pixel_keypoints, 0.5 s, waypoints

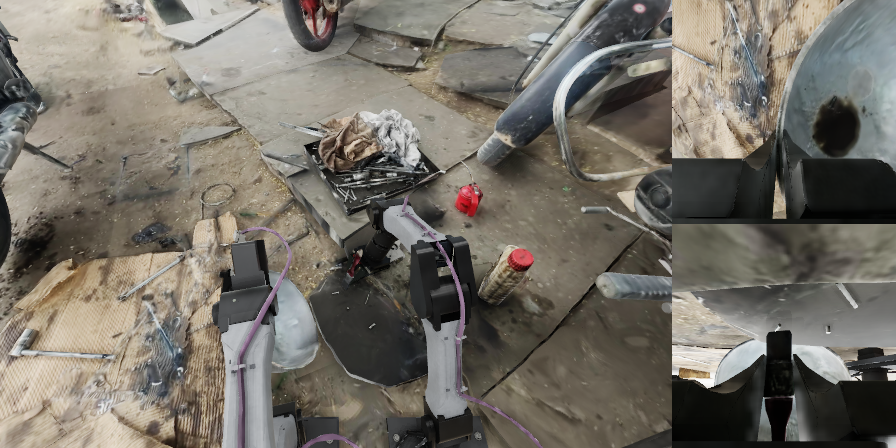R 44 151 835, -34 72 60, 51 68 -53, 24. L -233 185 636, -56 13 82, 83 14 54, 4. Camera 763, 1 -64 -77

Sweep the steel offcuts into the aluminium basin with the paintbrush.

R533534496514572490517581505 L409640498396629495388628500
